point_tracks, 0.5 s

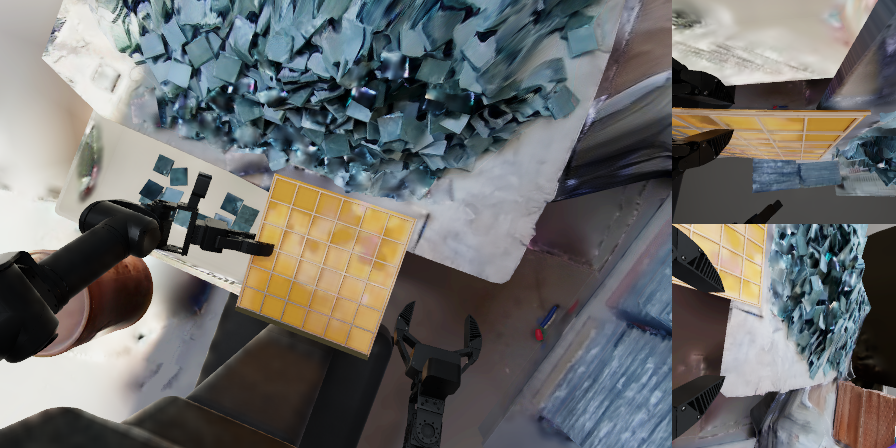R 192 145 801, 25 -78 58, 97 22 -12, 94. L -154 51 981, 92 23 32, 27 24 -93, 32. Camera 938, -9 -2 -100
0: (433.0, 367.0, 0.732)
1: (410.3, 295.9, 0.808)
2: (472.8, 311.3, 0.794)
10: (213.3, 235.0, 0.942)
11: (268.8, 250.4, 0.957)
12: (265.9, 243.7, 1.006)

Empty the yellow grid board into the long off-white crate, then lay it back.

10: (197.8, 231.6, 0.930)
11: (254.6, 248.5, 0.937)
12: (251.9, 239.7, 1.001)
